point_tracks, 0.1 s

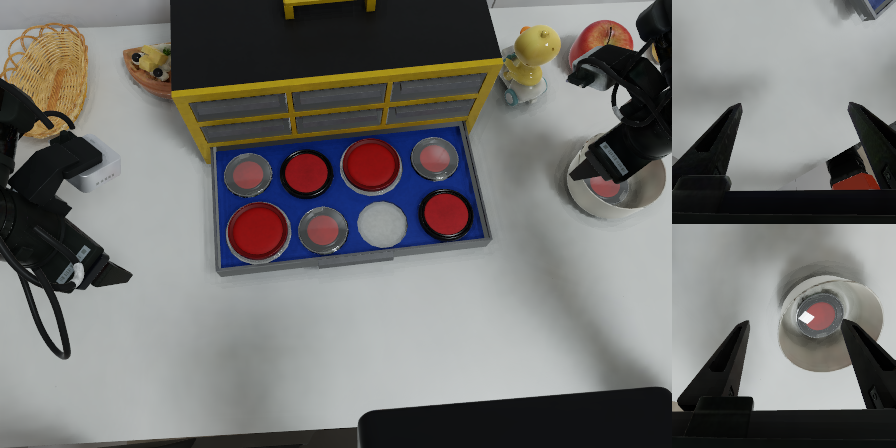R 315 -81 620, -8 16 98, 81 -57 15, 71. L -253 28 543, 12 21 97, 80 56 -22, 84. Camera 656, 0 -34 -94
0: (672.0, 120.3, 0.502)
1: (572.2, 177.4, 0.613)
2: (628.1, 135.4, 0.628)
10: (10.1, 226.4, 0.427)
11: (128.8, 279.7, 0.532)
12: (59.2, 222.7, 0.554)

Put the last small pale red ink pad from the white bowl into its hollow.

0: (715.7, 119.0, 0.513)
1: (608.2, 175.6, 0.622)
2: (663.2, 138.4, 0.638)
10: (10.0, 226.3, 0.427)
11: (128.5, 279.4, 0.532)
12: (59.3, 222.8, 0.554)
